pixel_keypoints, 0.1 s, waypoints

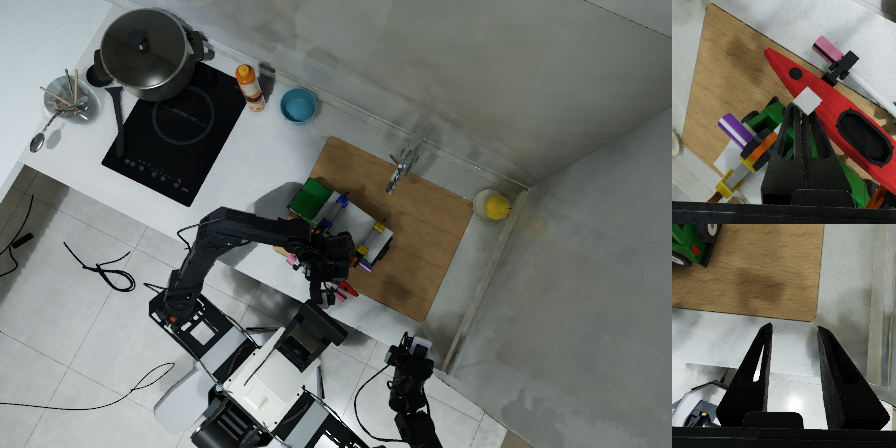R 190 289 1227, 24 -55 80, 93 36 -4, 30. L 5 145 1264, 36 45 82, -92 6 38, 0. Camera 1458, 1 -16 -99

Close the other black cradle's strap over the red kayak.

R569729500565665500586678500 L482560501496587500504588499
